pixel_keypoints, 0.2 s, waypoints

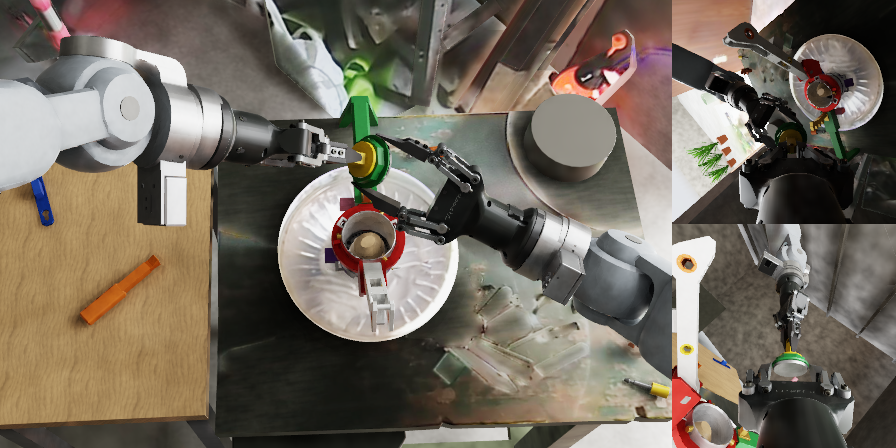R 39 -66 880, -90 -44 -3, 42 -84 -35, 58. L 14 -69 859, 72 8 69, -69 -3 72, 14. Camera 959, 0 -44 -90

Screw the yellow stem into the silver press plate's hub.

R639471498531428489544382508 L427373499509395493522398504
